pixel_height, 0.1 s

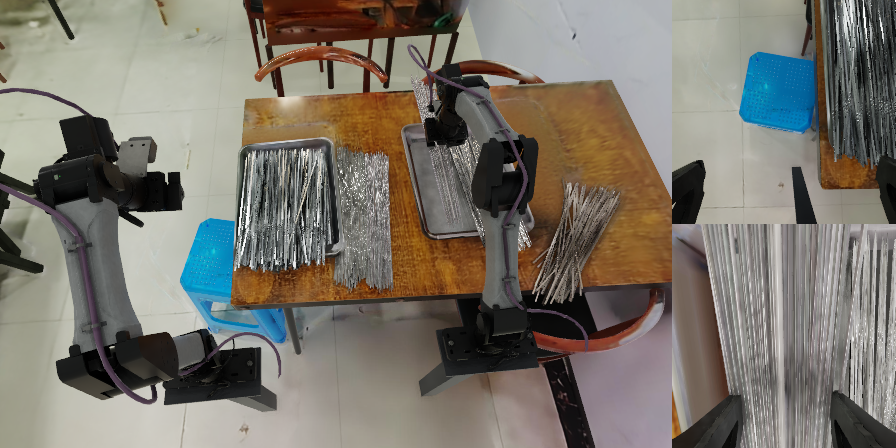R 264 863 712, 1 98 20, 100 -3 6, 45. L -356 636 410, -2 88 48, 100 0 5, 90. Camera 956, -2 88 48, 100 2 0

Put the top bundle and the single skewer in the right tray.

R440136100514497504455 L155196320
